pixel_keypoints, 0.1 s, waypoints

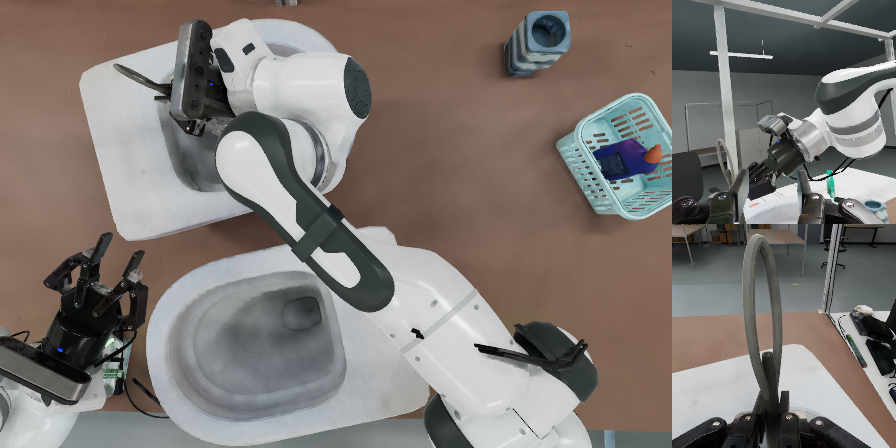R -272 -208 665, -85 -14 51, 13 -99 -4, 13. L -291 36 561, 49 -86 -16, 87 49 6, 44. Camera 1159, -4 -2 -100

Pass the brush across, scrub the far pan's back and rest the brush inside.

R392307527341311528345293530 L251646500309556500264520500
